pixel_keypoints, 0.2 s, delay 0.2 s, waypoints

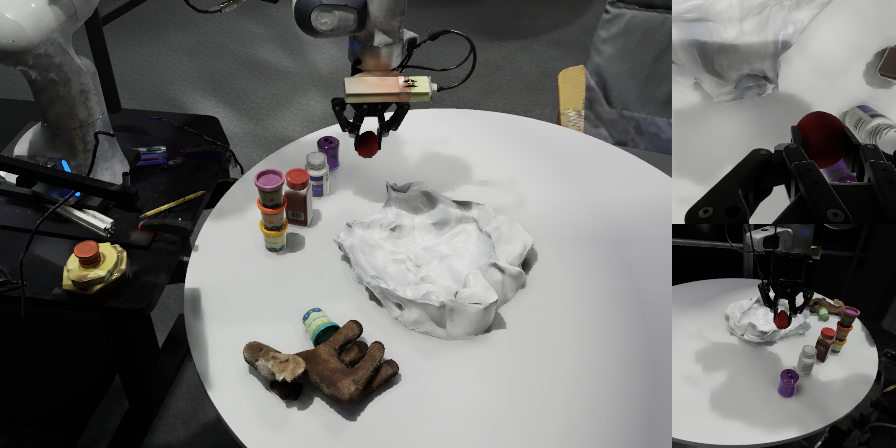R 57 -147 1297, -4 74 67, -100 3 -9, 37. Camera 906, 0 -73 -68

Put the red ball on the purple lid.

R495287447501378450490379452
